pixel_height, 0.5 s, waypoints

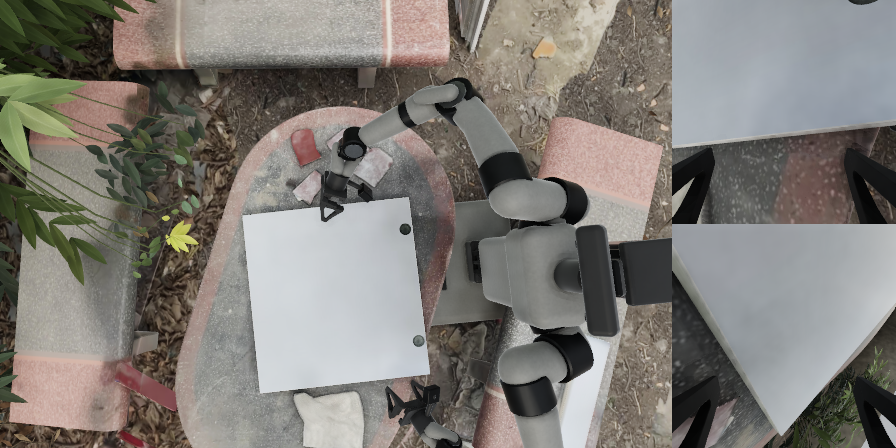R -30 1337 124, -33 66 -67, -1 -71 -70, 89. L 185 1350 -385, -43 66 61, 85 52 5, 89. Camera 1390, 0 100 6, 100 0 0

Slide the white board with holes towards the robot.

R326212052502501499499 L401382043500500501500
